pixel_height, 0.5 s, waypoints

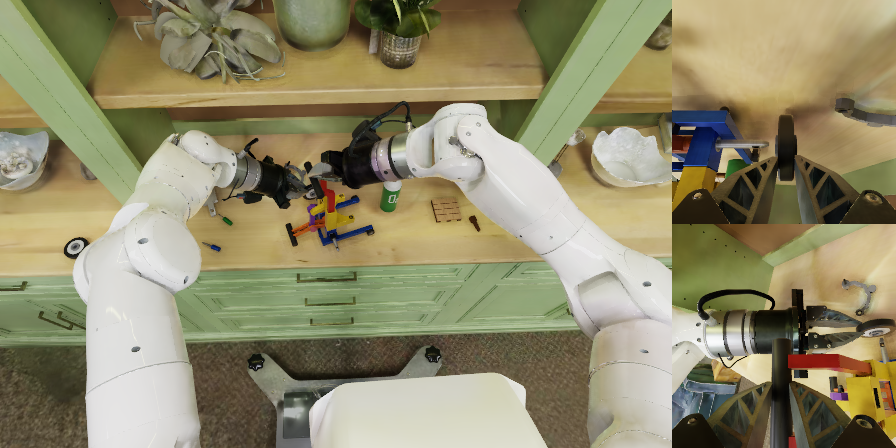R -40 591 444, -77 59 25, 64 73 23, 15. L -80 750 535, 67 70 26, -35 0 93, 12. Camera 809, 0 87 50, 100 0 0

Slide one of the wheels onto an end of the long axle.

R316178220500500500485 L304188059500500500488
